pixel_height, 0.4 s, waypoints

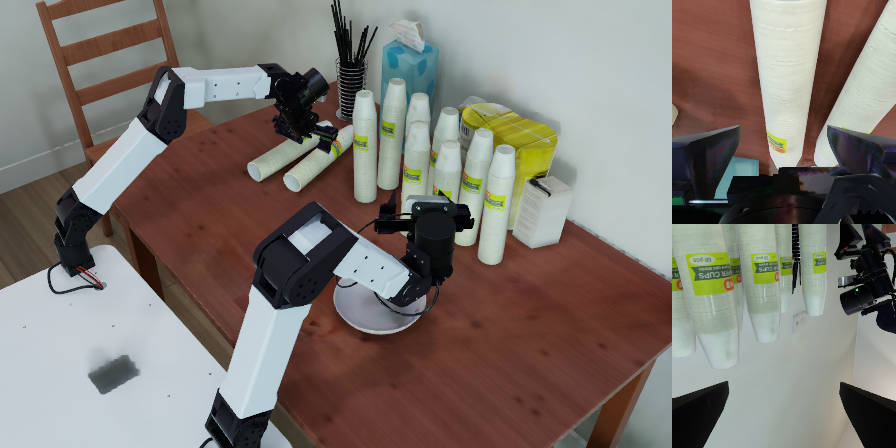R 145 749 981, -5 -5 100, -100 -6 -5, 80. L -54 908 1388, 26 88 39, -84 1 54, 77. Camera 988, 0 64 77, 100 0 0

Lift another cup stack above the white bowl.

R417196239500500500501 L318161025500500500501
